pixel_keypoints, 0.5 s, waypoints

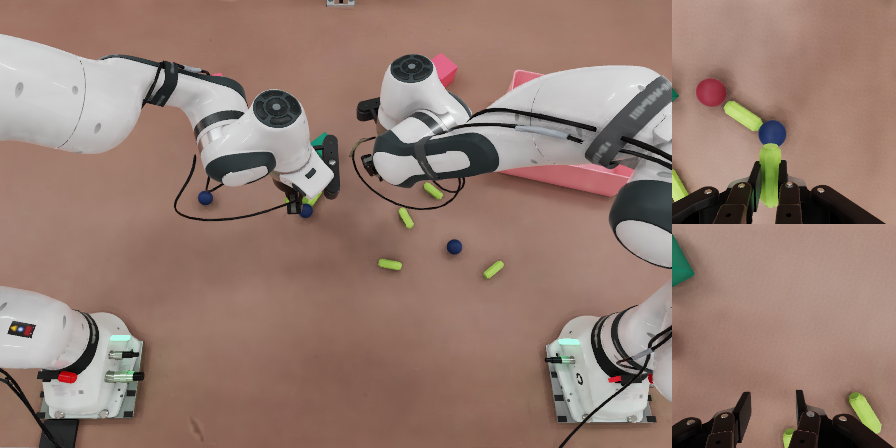R 123 -117 1072, 1 38 92, 96 -26 10, 42. L -86 -56 1018, 2 33 94, 5 94 -33, 17. Camera 1032, 0 -36 -93

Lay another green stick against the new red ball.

R593389487572441486595417494 L491433542492475539492462534
